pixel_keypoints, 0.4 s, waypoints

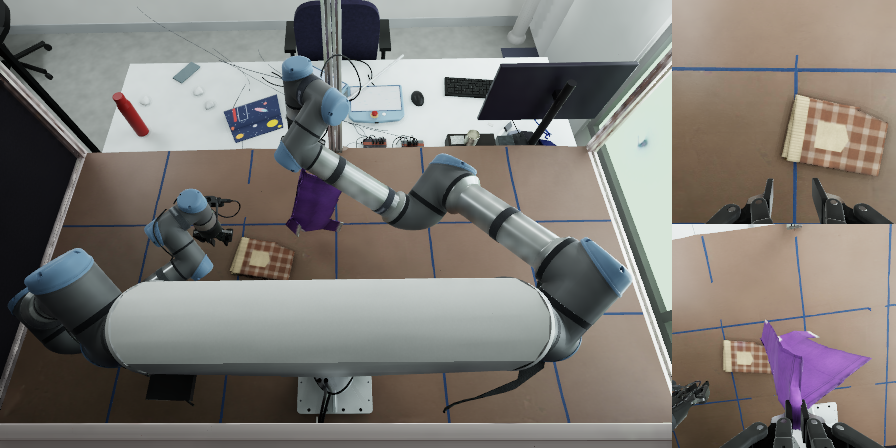R -96 -191 1209, 0 58 81, 99 11 -8, 12. L -423 68 1455, 2 44 90, 100 -1 -2, 44. Camera 1544, -2 -44 -90

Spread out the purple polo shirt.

R485405523485425536491427537 L375507500393528500377528500
